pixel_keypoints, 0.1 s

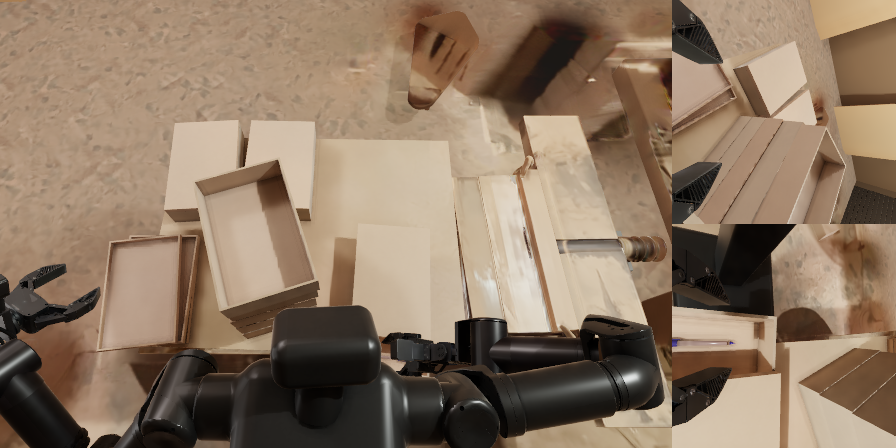R 137 368 1148, -54 28 79, 7 -92 38, 72. L -567 119 952, 43 -41 80, 86 45 -23, 103. Camera 1341, -1 -41 -91

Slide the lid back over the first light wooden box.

R588616518561645530560591517
